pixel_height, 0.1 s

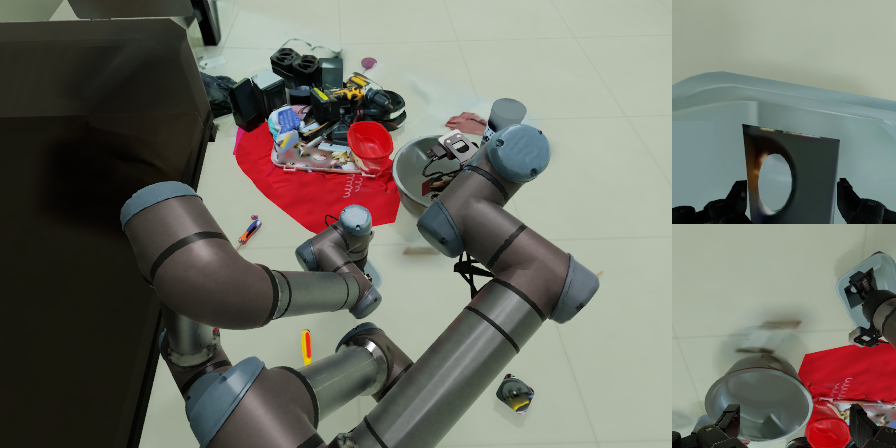R 236 643 502, 1 88 47, -100 -1 4, 88. L 32 1053 515, 0 100 0, -55 0 83, 75. Camera 1066, -1 83 56, 100 2 0

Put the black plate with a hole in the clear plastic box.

L353277020500500500507
